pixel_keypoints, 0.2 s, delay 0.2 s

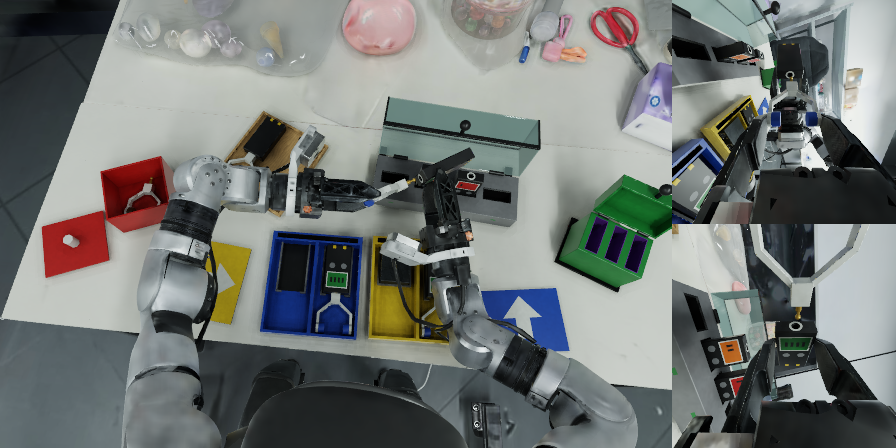R 136 -60 605, -15 -98 15, 10 -16 -98, 40. L 44 -34 593, 99 7 10, 10 -14 -98, 54. Camera 692, 0 -35 -94

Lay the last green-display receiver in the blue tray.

R615564501593442492604429510 L445455498539457509530471492
